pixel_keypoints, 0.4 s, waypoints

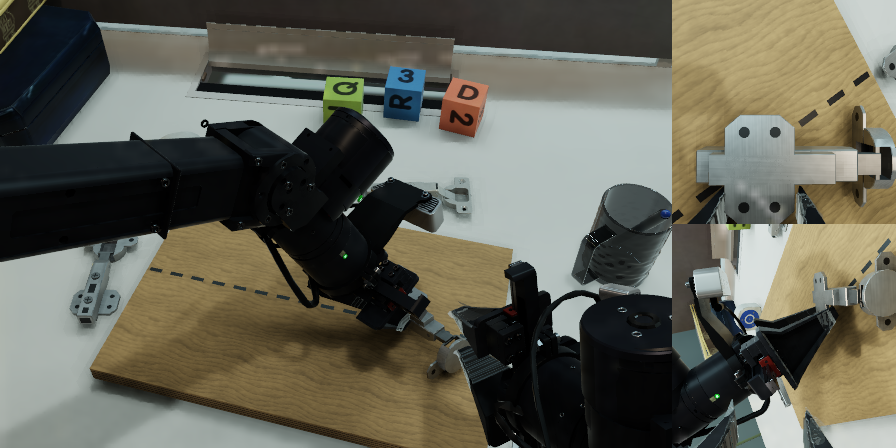R 100 86 544, -39 -27 88, 17 92 36, 32. L 51 86 693, 49 54 69, 63 33 -70, 32. Camera 613, 0 -69 -73

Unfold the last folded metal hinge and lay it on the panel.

R754662513618622519642704493 L463533418550609452538590420
